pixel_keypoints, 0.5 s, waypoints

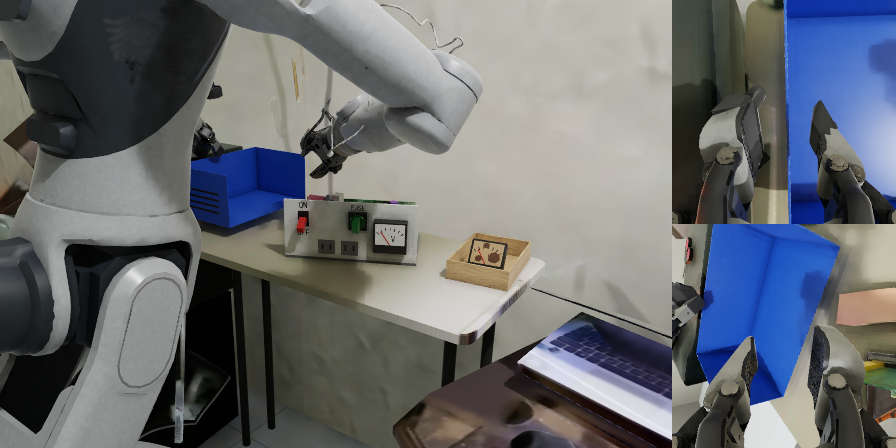R -55 -139 1302, -46 20 87, 64 75 17, 39. L -292 -177 1408, 42 49 76, 80 19 -56, 30. Camera 445, 0 -95 -32

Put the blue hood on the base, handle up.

R500381500468393500483420500 L355361516393408514377403517
